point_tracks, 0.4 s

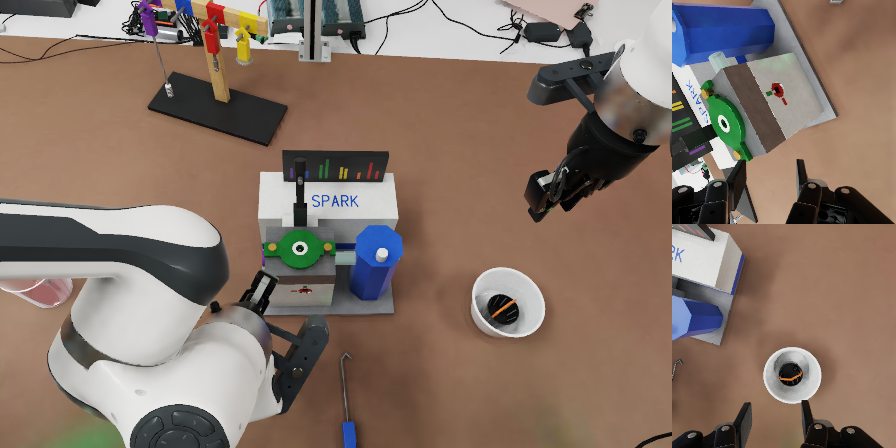R 286 -22 636, -7 49 87, 93 -29 23, 46. L -112 106 686, 5 -19 98, -48 86 19, 46. Camera 848, 7 -49 -87
0: (601.5, 151.4, 0.532)
1: (530.8, 214.5, 0.629)
2: (572.1, 200.6, 0.644)
10: (237.0, 332.6, 0.569)
11: (247.7, 317.1, 0.692)
12: (268.2, 279.1, 0.680)

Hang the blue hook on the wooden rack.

0: (601.6, 151.3, 0.532)
1: (531.1, 214.4, 0.629)
2: (572.0, 200.6, 0.644)
10: (307.2, 433.0, 0.562)
11: (288.5, 397.7, 0.681)
12: (329.7, 376.4, 0.680)
